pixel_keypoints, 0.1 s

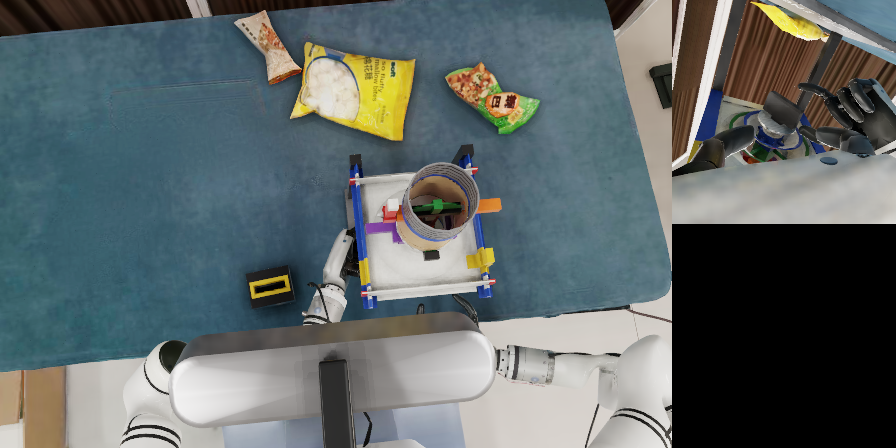R 181 137 1004, -34 -93 12, -88 36 30, 53, tips 0 93 128, -12 138 148, -18 69 92, -34 75 80, -50 77 69. L 105 34 1012, 93 -32 -17, -17 -80 57, 80, tips 2 81 135, 15 151 146, 21 69 88, 37 74 78, 53 78 69. Camera 1119, 0 -23 -97

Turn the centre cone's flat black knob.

R634719497626608497584633498t500501499i500500500 L503560499559492501574566498t500500500i500500500m500500500
